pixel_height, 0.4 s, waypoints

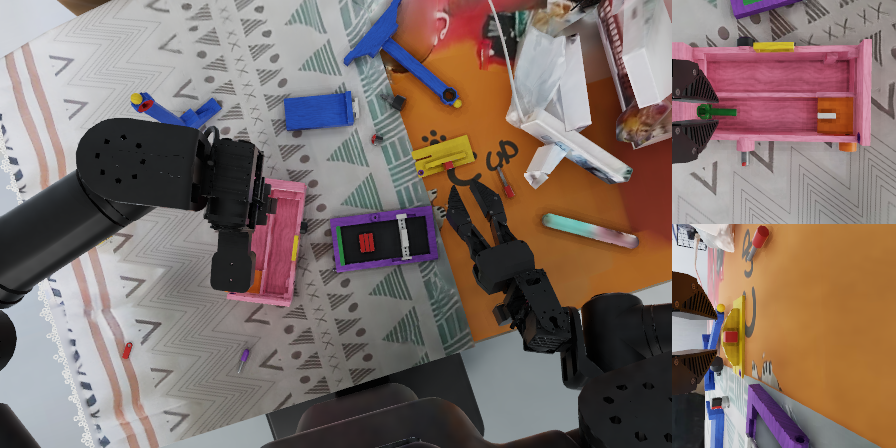R 226 749 50, -26 50 83, -96 0 -30, 29. L -125 721 29, -1 100 1, -99 -1 13, 16. Camera 808, 1 100 -1, 100 -1 0

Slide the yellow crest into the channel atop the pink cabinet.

R451168031500500500501 L256204087500500500501
